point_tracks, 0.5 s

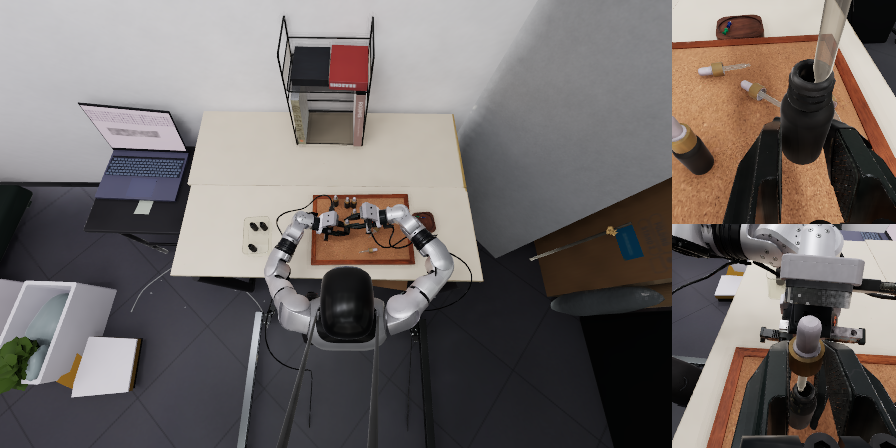R 40 -4 913, -94 15 30, -5 -94 33, 19. L 39 23 994, 93 20 31, -8 93 -36, 22. Camera 1045, -1 -36 -93
0: (383.3, 217.1, 0.877)
1: (348.1, 228.3, 0.907)
2: (347.4, 217.4, 0.919)
10: (315.5, 223.6, 0.956)
11: (346.4, 235.7, 0.986)
12: (347.2, 225.0, 1.001)

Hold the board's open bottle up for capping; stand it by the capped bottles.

0: (382.6, 219.1, 0.893)
1: (348.0, 227.3, 0.928)
2: (347.7, 221.8, 0.935)
10: (315.5, 223.6, 0.956)
11: (346.5, 233.0, 0.990)
12: (346.9, 227.9, 0.997)
